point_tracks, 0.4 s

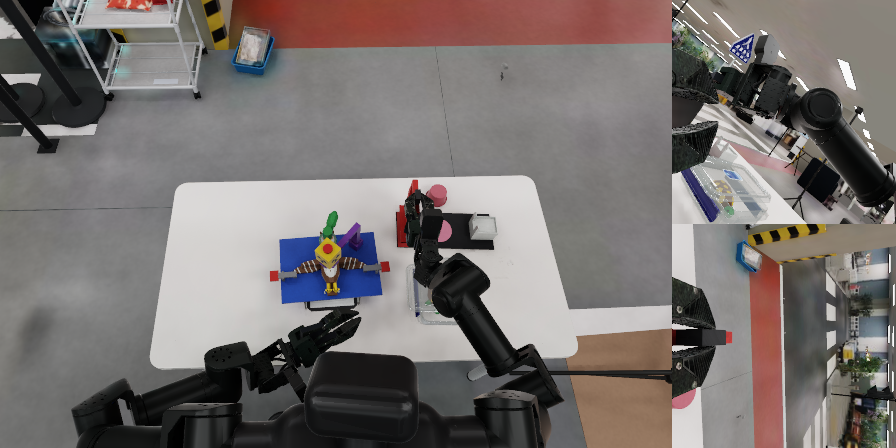R 227 -75 1250, 3 -72 69, 100 4 -1, 15. L 47 223 1088, 86 -48 16, 34 79 51, 18. Camera 1280, 1 -45 -89
0: (422.1, 228.5, 1.166)
1: (411.4, 196.9, 1.250)
2: (424.0, 197.3, 1.250)
10: (312.3, 342.1, 1.070)
11: (358.1, 321.6, 1.098)
12: (353.0, 310.9, 1.079)

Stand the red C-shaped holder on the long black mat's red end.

0: (421.0, 229.2, 1.176)
1: (412.8, 198.1, 1.260)
2: (419.9, 198.3, 1.260)
10: (312.3, 342.1, 1.070)
11: (358.0, 321.5, 1.098)
12: (353.1, 310.9, 1.079)
